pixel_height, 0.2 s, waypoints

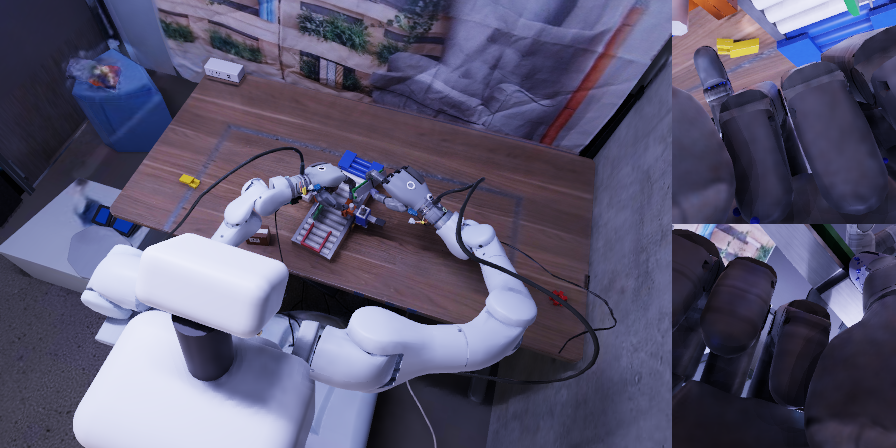R 90 992 717, -59 58 55, 22 78 -59, 19, tips -47 -150 237, -45 -179 238, -19 -136 143, 4 -133 146, 21 -137 140. L 33 1085 725, 31 95 -1, 43 -13 89, 21, tips -79 150 215, -78 180 215, -35 142 113, -14 142 110, 7 145 107. Camera 1221, 0 86 51, 100 0 0

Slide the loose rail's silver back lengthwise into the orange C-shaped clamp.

R369186225502501504481t500500500i500500500m500500500 L349202136500500500503t500501500i500499500m500500500
